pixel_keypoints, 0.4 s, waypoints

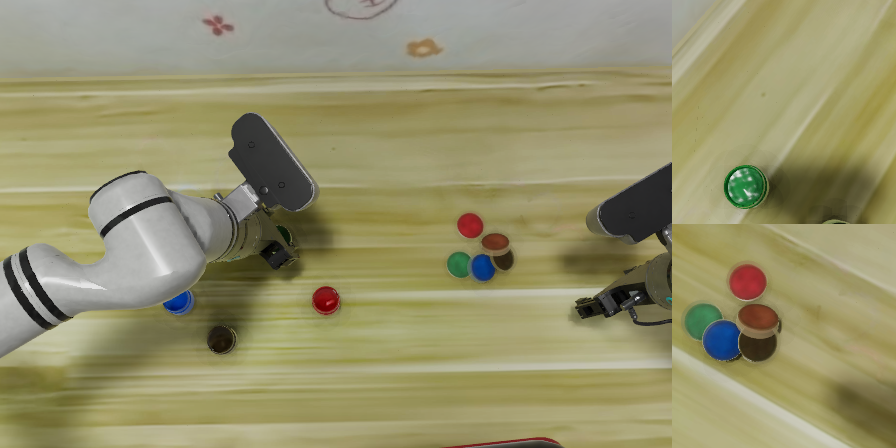R 316 76 795, -5 16 99, 86 -50 12, 64. L -70 9 812, 22 2 98, 59 79 -14, 46. Camera 863, 0 -23 -97

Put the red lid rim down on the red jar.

R752528537677570530735519532 L405510500458547499422476500
